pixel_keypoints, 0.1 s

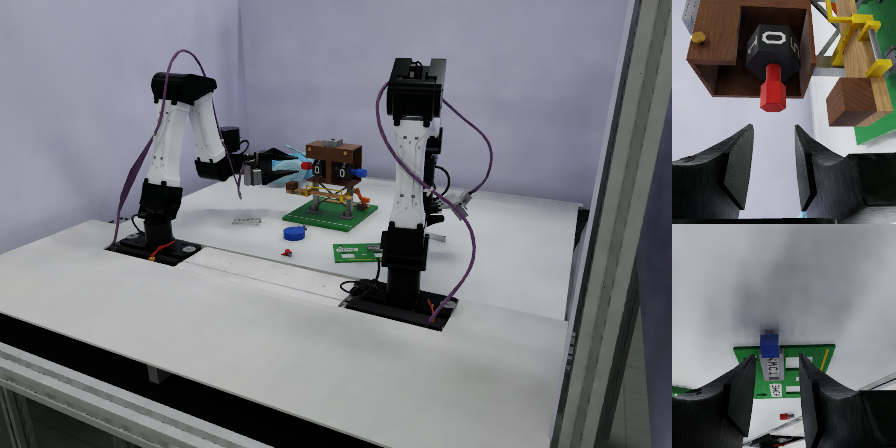R 155 34 1259, -1 94 34, 6 34 -94, 36. L -117 -164 1489, 98 8 -18, -2 95 31, 34. Camera 513, 0 -93 -36

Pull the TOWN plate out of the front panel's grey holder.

R568456507563520511567536506 L415408497456424496457401498
